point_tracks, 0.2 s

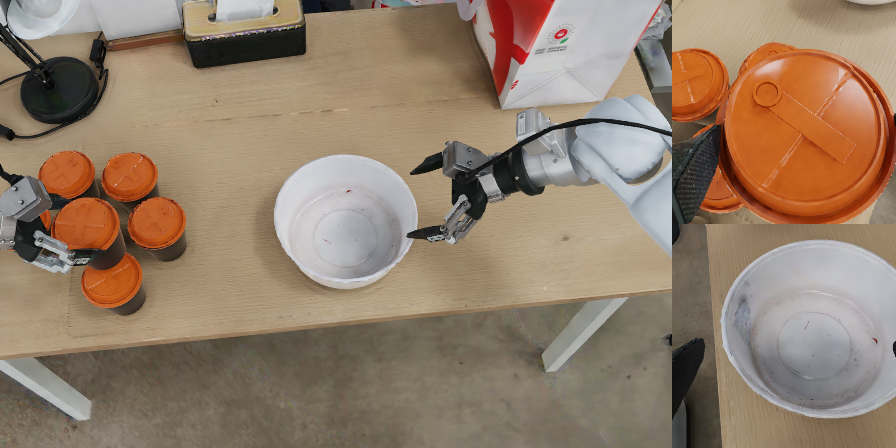R 103 -27 909, -76 22 61, 10 -89 45, 97. L -346 6 899, 53 1 85, 58 73 -37, 86. Camera 1004, 0 -45 -89
0: (483.8, 182.9, 0.836)
1: (405.8, 242.1, 0.883)
2: (410.0, 170.0, 0.935)
10: (8.5, 228.2, 0.797)
11: (107.3, 256.8, 0.880)
12: (74.6, 201.6, 0.919)

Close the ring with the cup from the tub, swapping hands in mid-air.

0: (495.0, 186.5, 0.829)
1: (413.6, 242.2, 0.879)
2: (421.7, 169.9, 0.930)
10: (-19.3, 234.5, 0.792)
11: (76.0, 248.3, 0.885)
12: (53.9, 215.7, 0.907)
